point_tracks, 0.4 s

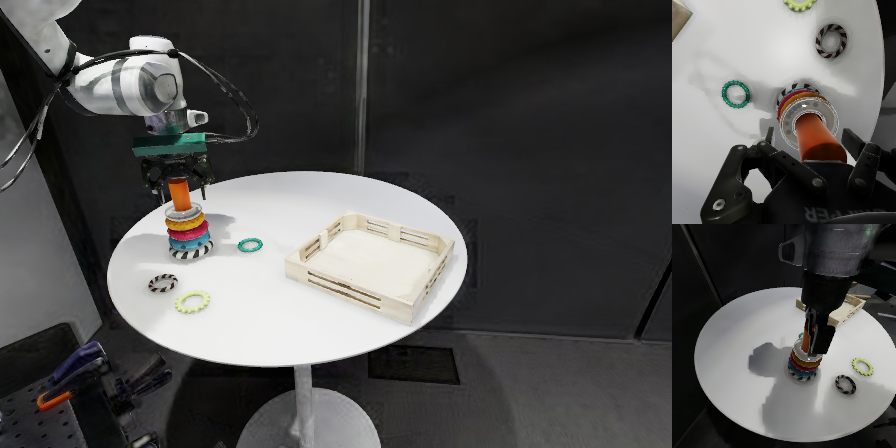R -357 -53 889, -1 88 48, -96 12 -23, 88. Camera 520, 0 -88 -48
0: (173.9, 151.9, 0.832)
1: (208.0, 198.9, 0.902)
2: (159.5, 203.9, 0.877)

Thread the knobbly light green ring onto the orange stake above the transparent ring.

0: (167.6, 127.5, 0.786)
1: (203.9, 179.1, 0.856)
2: (152.6, 183.6, 0.831)
